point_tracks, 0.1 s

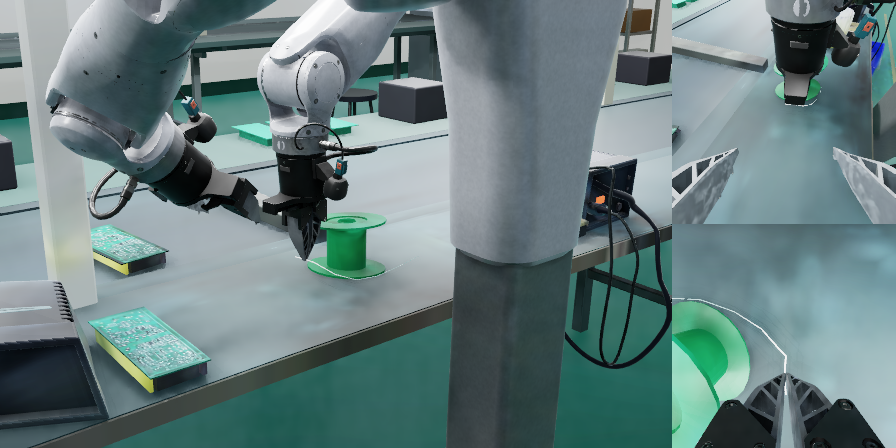R -45 41 1167, 0 95 32, -64 25 -73, 0. L -137 -8 1033, 39 43 81, 85 17 -50, 82. Camera 460, 0 -95 -32
0: (303.7, 171.2, 1.129)
1: (309.3, 250.8, 1.175)
2: (299.8, 254.7, 1.160)
10: (174.7, 171.5, 0.936)
11: (259.9, 224.2, 1.008)
12: (196.5, 211.1, 1.059)

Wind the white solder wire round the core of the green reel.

0: (293.6, 167.5, 1.148)
1: (299.7, 246.3, 1.193)
2: (288.7, 249.3, 1.181)
10: (174.8, 171.6, 0.936)
11: (260.2, 224.2, 1.008)
12: (196.5, 211.1, 1.059)
